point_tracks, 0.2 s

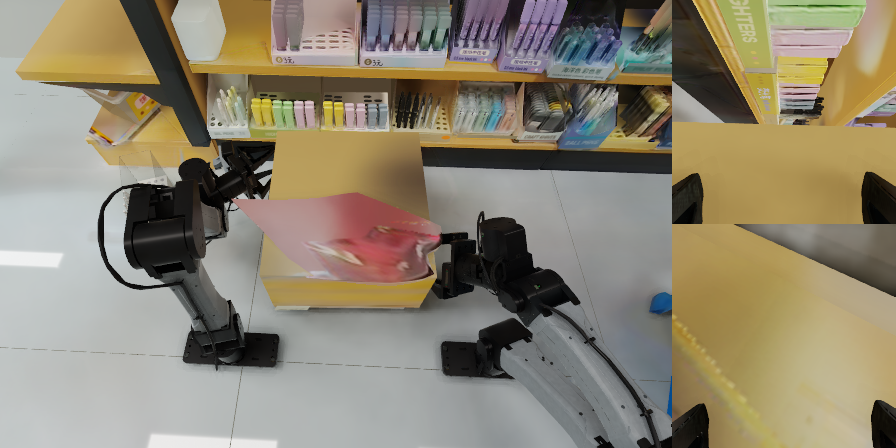R 194 74 790, -57 -9 82, -1 99 10, 79. L -149 -145 883, 77 -53 34, 0 -53 -85, 77. Camera 857, 0 -50 -87
0: (479.7, 270.9, 0.692)
1: (430.0, 236.0, 0.785)
2: (428.2, 283.0, 0.795)
10: (226.9, 187.5, 0.842)
11: (268.8, 147.0, 0.842)
12: (274.7, 175.1, 0.924)

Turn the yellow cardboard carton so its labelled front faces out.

0: (473.0, 269.0, 0.678)
1: (418.9, 233.9, 0.762)
2: (417.2, 282.1, 0.773)
10: (236.2, 185.7, 0.843)
11: (282.3, 150.5, 0.834)
12: (287.3, 178.3, 0.916)
